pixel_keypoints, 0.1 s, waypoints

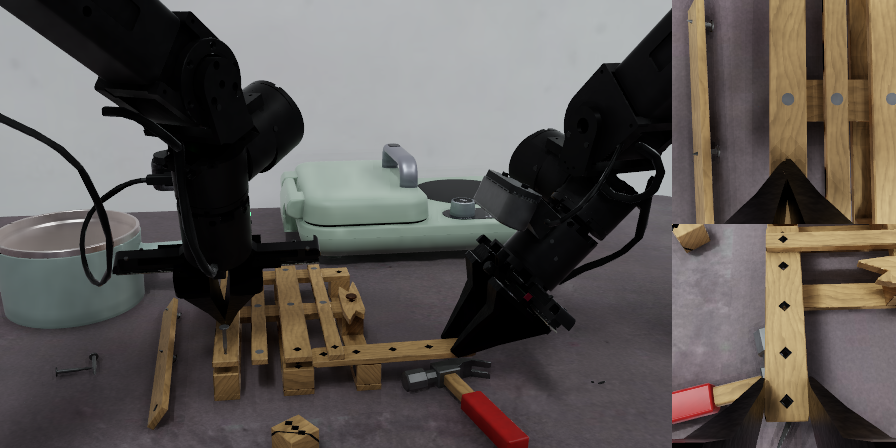R 111 104 586, -67 73 15, -11 -29 95, 25. L -103 86 604, -4 75 66, 99 -5 12, 0. Camera 315, 0 -95 -30

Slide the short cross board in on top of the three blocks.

R707532501619689510608662493 L380513499400665488378667488
